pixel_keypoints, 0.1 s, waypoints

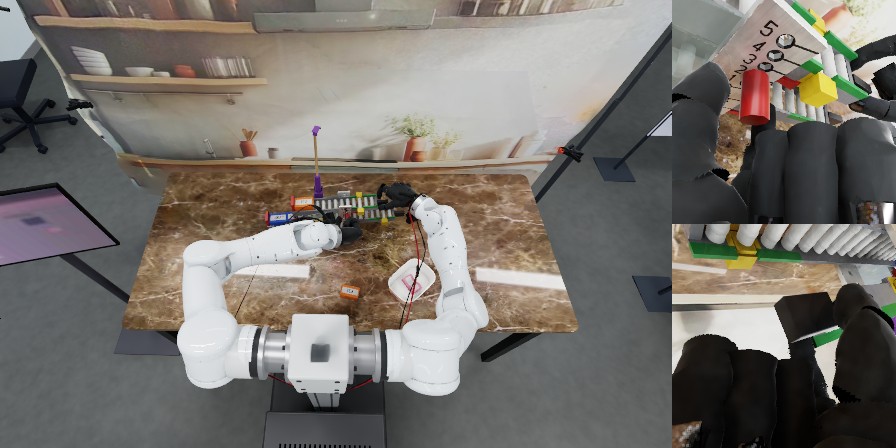R 162 -80 1313, -88 29 38, 5 85 -52, 31, tips 5 -121 208, 14 -164 193, -24 -127 100, -12 -128 91, 9 -120 81. L 40 -16 1305, -11 -53 84, 96 15 22, 33, tips -27 122 204, -15 159 196, -28 125 101, -16 123 93, 2 118 87. Camera 1264, 0 -53 -85

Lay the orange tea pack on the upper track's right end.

R576452500544457502545478498 L516520499519495501502491499t501501500r500500500l500500500
